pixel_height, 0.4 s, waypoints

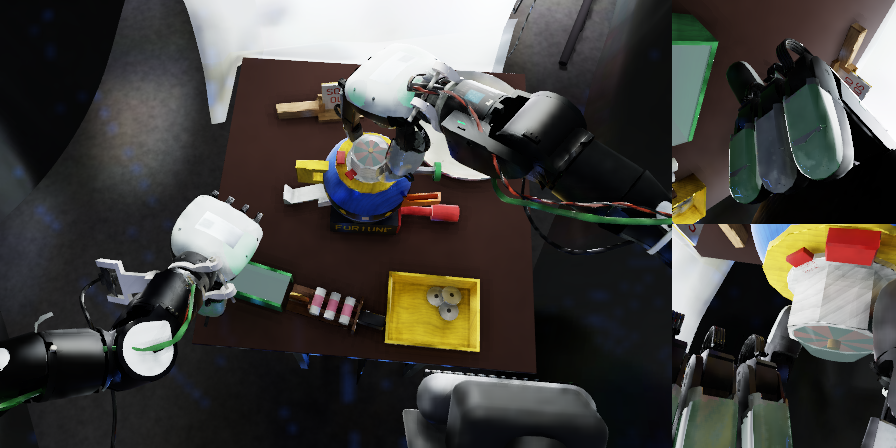R 44 607 323, -58 71 -40, 58 1 -82, 45, tips 45 106 70, 47 37 75, 21 76 6, 35 74 -10, 48 73 -25. L -151 713 204, 24 97 -8, 31 0 95, 58, tips 30 -112 75, 31 -28 78, 20 -73 13, 36 -71 1, 49 -73 -16. Camera 767, 0 94 35, 100 0 0

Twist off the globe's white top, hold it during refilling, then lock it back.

R374147175498494500479t500500500 L224270053500500500507t500501500i500499500
